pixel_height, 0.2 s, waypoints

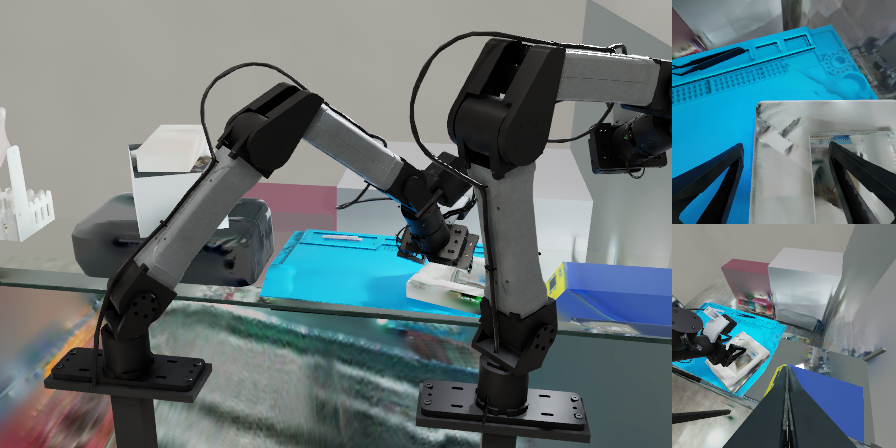R 395 321 1092, -14 51 85, 99 1 16, 0. L 193 546 1229, 34 76 56, 87 -2 -50, 83. Camera 580, 0 36 93, 100 0 0

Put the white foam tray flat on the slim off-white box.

R600161259500500500500 L439273016497501505499
